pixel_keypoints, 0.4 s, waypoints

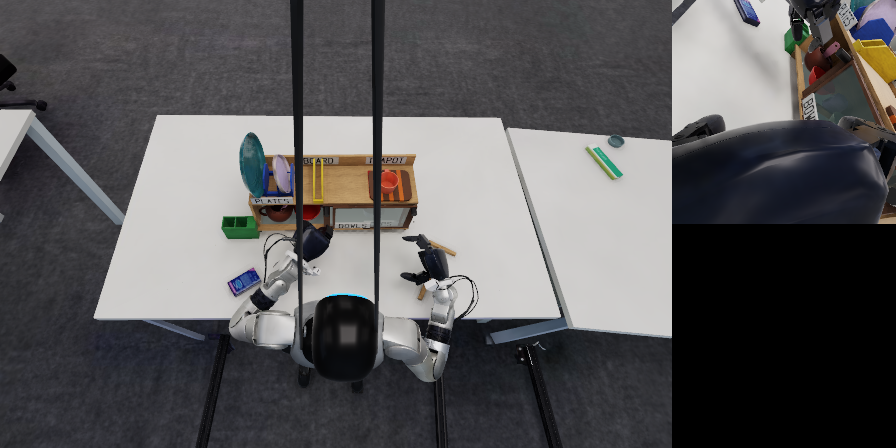R 191 91 974, -90 -10 42, 0 -97 -22, 94, tips -24 27 117, -28 136 118, -53 46 56. L -68 35 1024, -11 -24 96, 84 -53 -3, 37, tips 9 61 124, 14 113 123, 51 52 62. Camera 1049, 2 -46 -89

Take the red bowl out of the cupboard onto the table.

R611557500 L469521549472505547465524546t500501500i500500500
